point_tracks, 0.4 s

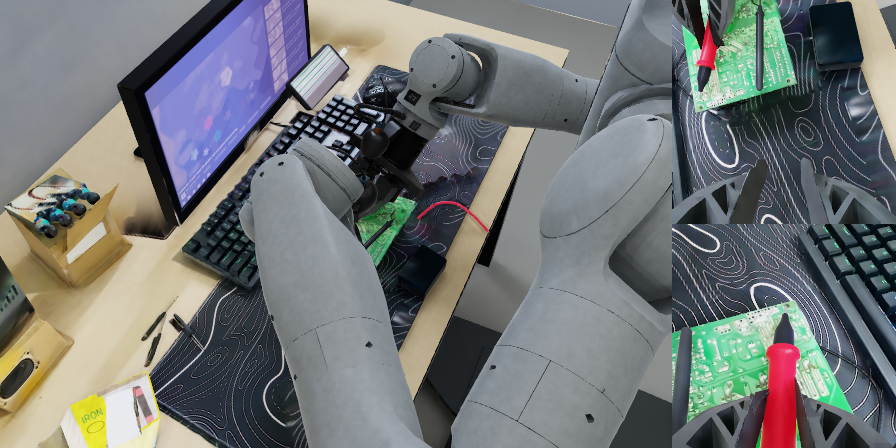R 25 -14 1017, -52 79 32, -63 -61 49, 18. L 6 47 849, 15 27 95, 74 61 -29, 24. Camera 852, 0 -62 -78
0: (394.3, 150.7, 0.978)
1: (360.2, 222.1, 1.008)
2: (344.6, 207.6, 1.026)
10: (325.8, 236.5, 0.734)
11: (353.5, 270.4, 0.842)
12: (328.4, 249.4, 0.855)

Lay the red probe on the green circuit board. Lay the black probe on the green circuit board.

0: (394.8, 150.7, 0.979)
1: (364.2, 225.2, 1.004)
2: (341.7, 204.4, 1.031)
10: (325.8, 236.6, 0.734)
11: (353.5, 270.5, 0.842)
12: (328.2, 249.2, 0.855)
